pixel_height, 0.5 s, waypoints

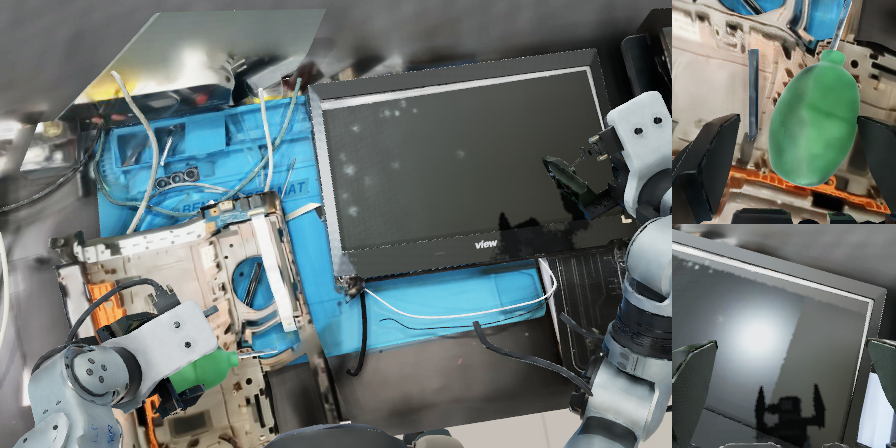R 253 795 284, -39 64 67, 88 4 47, 82. L -156 845 76, 35 91 22, 49 2 -87, 69. Camera 928, 0 97 25, 100 0 0

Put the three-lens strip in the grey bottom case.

R588144133 L170279116509467488484
